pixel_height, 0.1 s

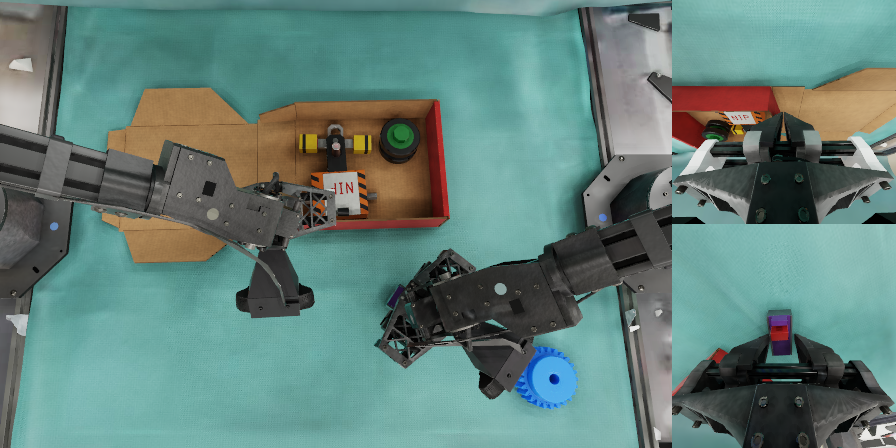R 122 654 21, -2 100 -1, -61 -2 -79, 41. L -64 625 162, -1 95 31, -100 1 -5, 0. Camera 680, 2 98 21, 100 -2 0

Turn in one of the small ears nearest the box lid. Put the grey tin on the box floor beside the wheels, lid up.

R414308025500500499483 L287201053500500501500
